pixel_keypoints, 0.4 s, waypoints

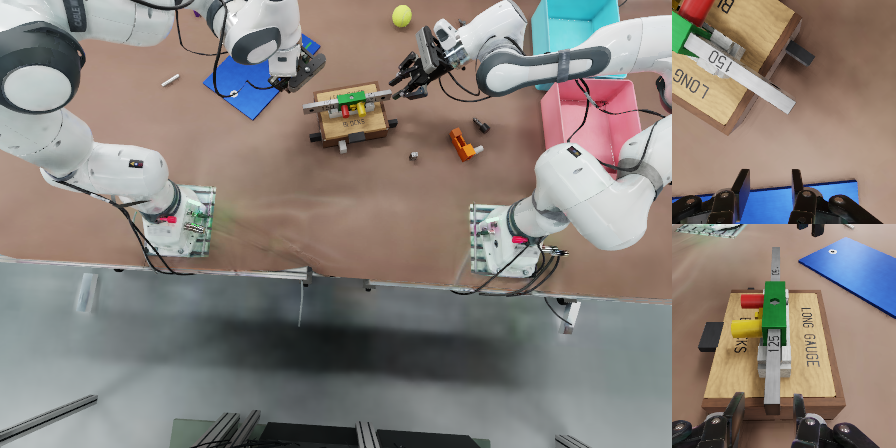R 178 -408 1009, -71 27 66, -17 -96 20, 41. L -131 -413 987, -1 13 99, -71 70 -10, 35. Camera 1035, 0 -22 -98

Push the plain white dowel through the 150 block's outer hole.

R594266500561311501556288499 L390246540399297534405270537
